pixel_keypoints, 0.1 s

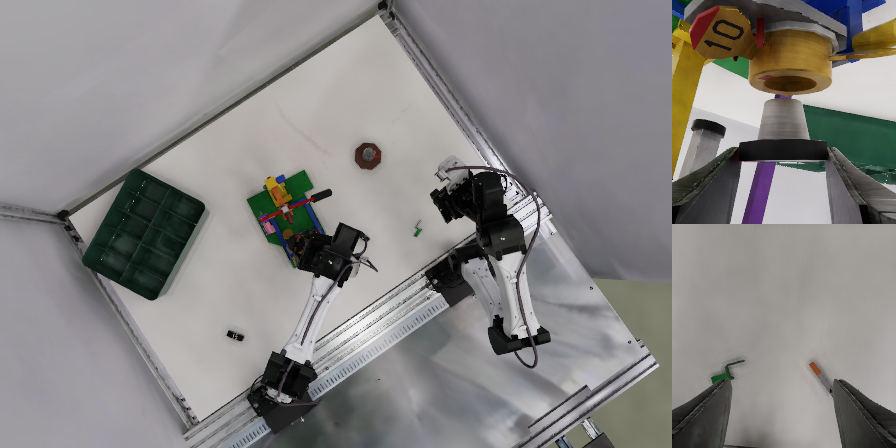R 271 -74 1215, -43 -46 78, 77 -64 5, 59. L -90 55 1279, -33 -16 93, -29 95 7, 46. Camera 1425, 0 -8 -100

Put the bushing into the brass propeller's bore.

R640487500596471500621439500 L479547509465538507467527510
